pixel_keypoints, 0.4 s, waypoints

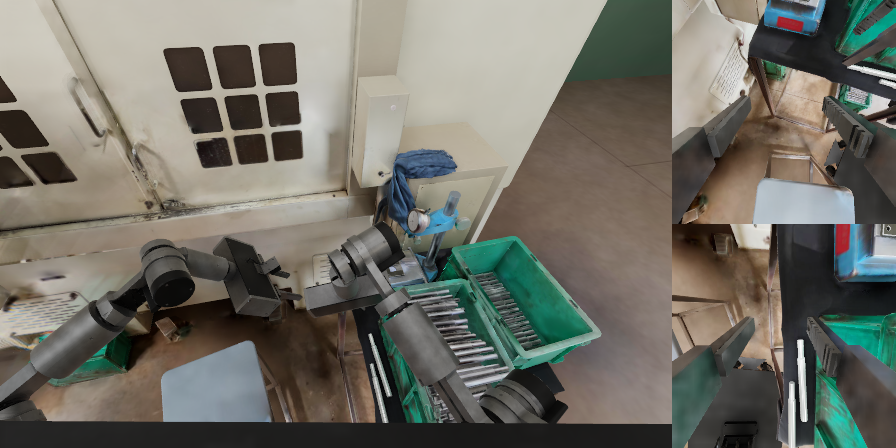R 38 198 744, 10 44 89, 98 -22 0, 43. L -104 142 732, 55 30 78, 49 64 -59, 60. Base. Camera 773, 2 -69 -72

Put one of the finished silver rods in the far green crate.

R517671404516695408539686402 L416578500463614497447571503
